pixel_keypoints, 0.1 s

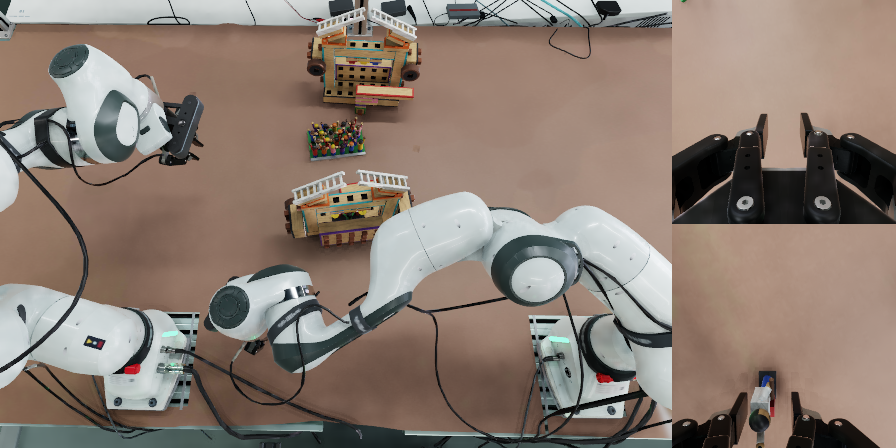R -157 252 981, 3 33 94, 45 -84 28, 40. L -330 -173 945, 22 22 95, -26 95 -16, 31. Camera 1044, -1 -33 -95

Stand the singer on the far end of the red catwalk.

R426649510430670510441641507 L328356500357407499364374501
